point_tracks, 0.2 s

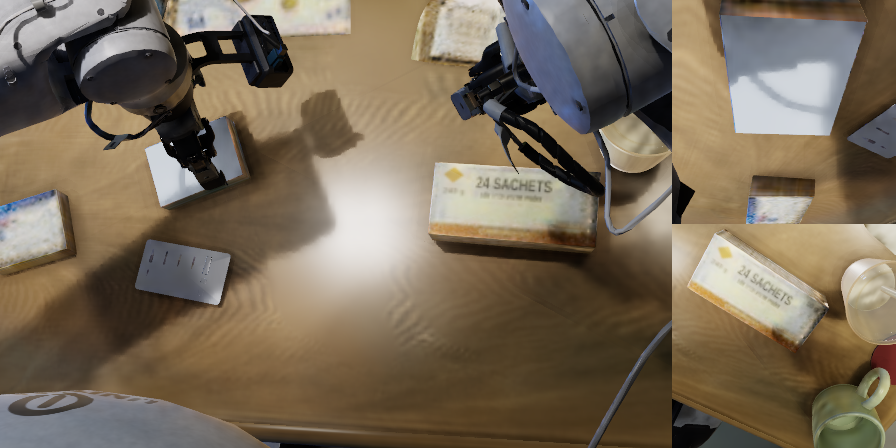R 145 -118 585, 4 -11 99, 86 -50 -9, 120. L -147 -93 856, 11 24 96, 37 89 -27, 103. Camera 851, -21 -20 -96
0: (576.8, 44.1, 0.466)
1: (450.7, 111.8, 0.592)
2: (621.2, 12.9, 0.579)
10: (161.8, 92.0, 0.741)
11: (217.3, 187.8, 0.840)
12: (179.7, 88.2, 0.873)

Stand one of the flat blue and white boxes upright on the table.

0: (576.5, 44.2, 0.466)
1: (450.5, 111.9, 0.592)
2: (621.0, 13.0, 0.579)
10: (170.4, 96.3, 0.752)
11: (219.2, 190.6, 0.852)
12: (185.3, 91.1, 0.883)
